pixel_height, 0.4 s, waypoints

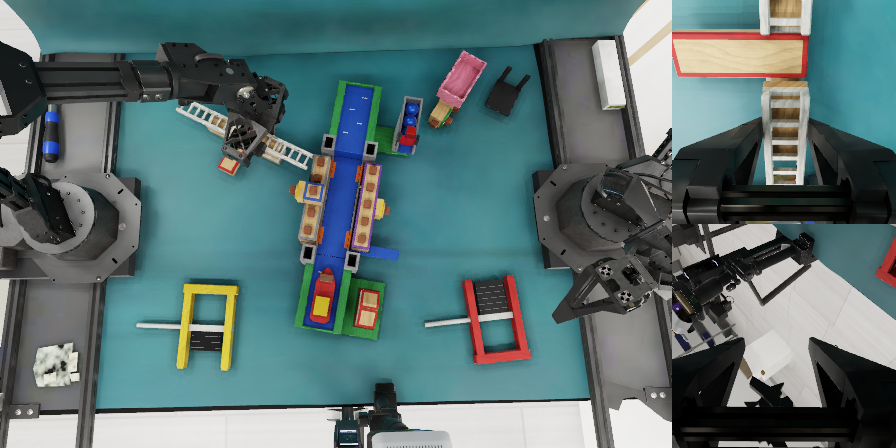R 291 539 3, -67 60 -44, 64 77 7, 49. L -135 744 316, 0 100 0, 44 0 90, 31. Camera 800, 0 98 21, 100 0 0

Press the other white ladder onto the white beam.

R570310261500500500501 L265142049500500500485
